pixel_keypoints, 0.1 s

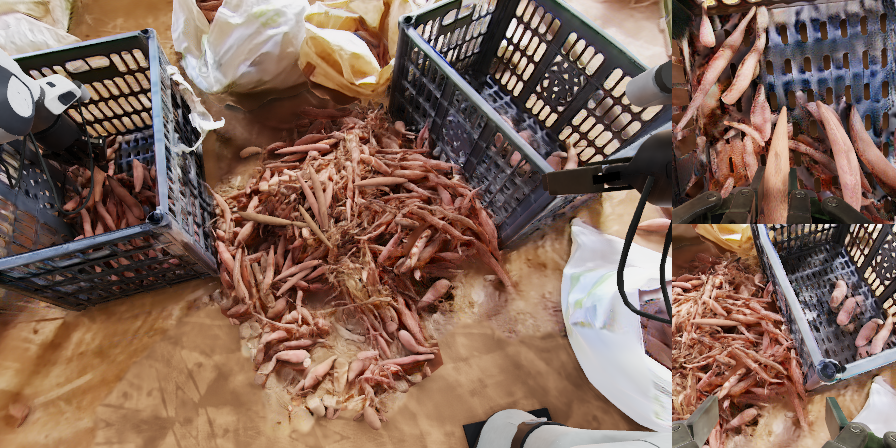R 314 -61 472, -8 -6 99, 98 -16 7, 88. L -552 -131 846, 7 41 91, 99 -15 -1, 21. Camera 801, -3 -42 -91

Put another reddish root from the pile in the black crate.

L233375526272421522264423521
